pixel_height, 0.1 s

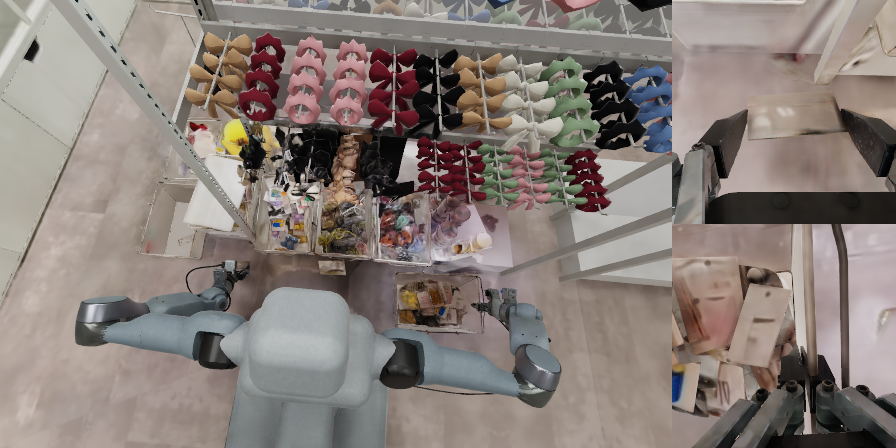R 629 1392 128, -17 96 22, 98 19 -6, 3. L -407 1381 301, 6 79 62, 100 -2 -7, 76. Camera 1412, 2 94 34, 100 -2 0

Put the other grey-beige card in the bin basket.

R473305021500500500497 L225262052500489501486
